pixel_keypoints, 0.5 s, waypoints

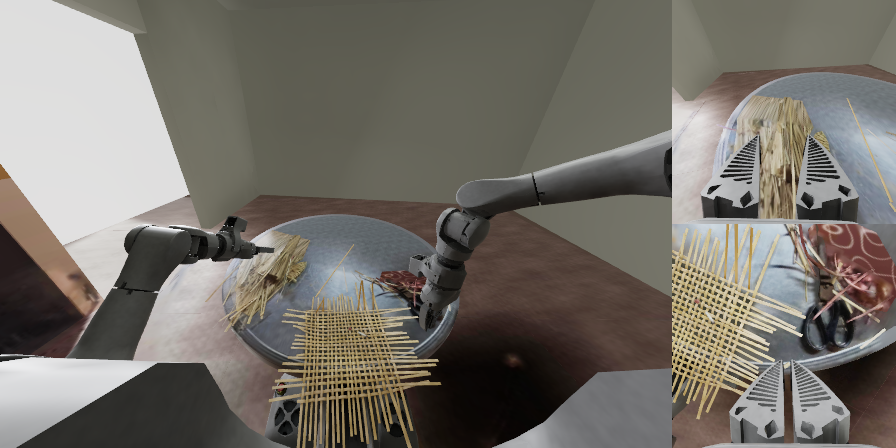R 274 304 580, -1 89 45, 88 -21 42, 12. L -297 99 770, 17 16 97, 98 11 -19, 80. Base. Camera 592, 1 -89 -46

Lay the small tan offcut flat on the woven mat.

R554622438544669446551662442 L407535500439539499414534502 B500500500
